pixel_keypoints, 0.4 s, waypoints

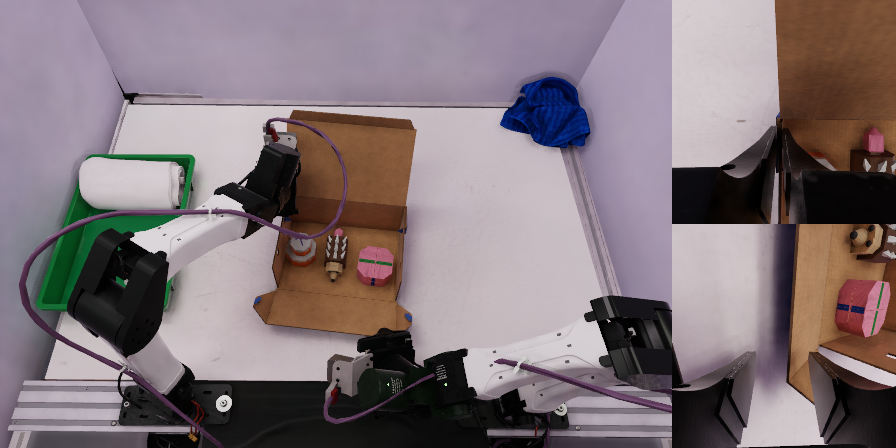R 84 227 908, -45 -18 87, 2 -98 -19, 44. L -106 -53 1010, 9 -30 95, 99 9 -7, 5. Camera 943, 0 -52 -85

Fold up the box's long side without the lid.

R579710516539690511541646513 L437487501452465502444464501
